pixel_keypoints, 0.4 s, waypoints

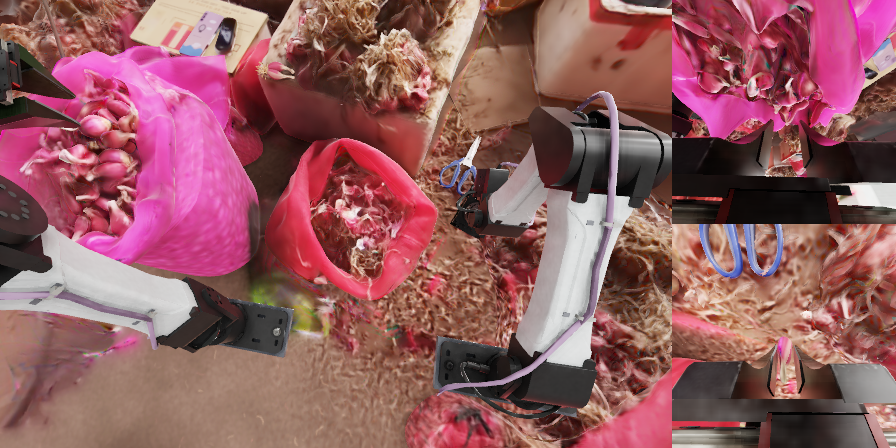R 339 -2 812, 26 -11 96, 85 49 -17, 24. L -385 -161 428, 3 14 99, -24 -96 14, 40. Camera 871, -8 -27 -96

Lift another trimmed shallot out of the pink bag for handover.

R633517502623510500630515504 L129241510223305507227358507
